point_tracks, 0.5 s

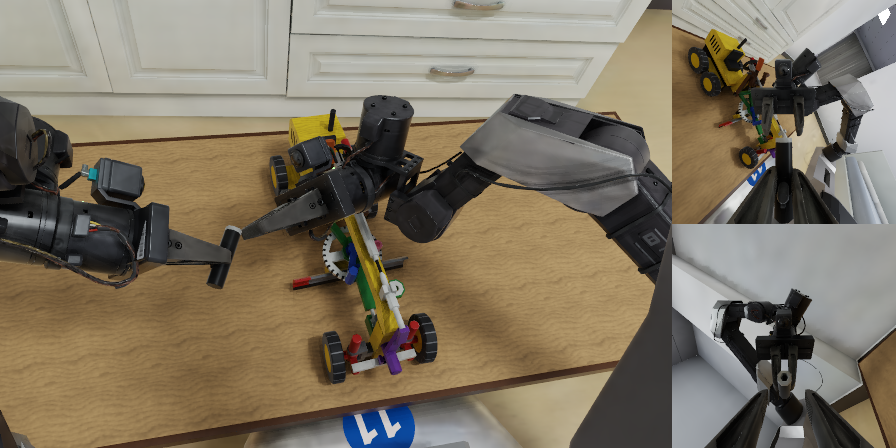R -76 4 549, -71 34 -62, -59 19 79, 34. L -115 31 510, 81 18 56, 59 -20 -78, 15. Camera 992, 12 -57 -81
0: (344.5, 191.7, 0.623)
1: (274.8, 222.3, 0.528)
2: (249.0, 232.4, 0.571)
10: (76.7, 235.5, 0.443)
11: (221.7, 253.9, 0.497)
12: (206.4, 259.5, 0.524)

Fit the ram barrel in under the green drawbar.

0: (332.6, 195.5, 0.608)
1: (257.8, 227.4, 0.513)
2: (232.9, 237.7, 0.556)
10: (76.7, 235.5, 0.443)
11: (218.3, 255.2, 0.503)
12: (209.4, 258.5, 0.518)
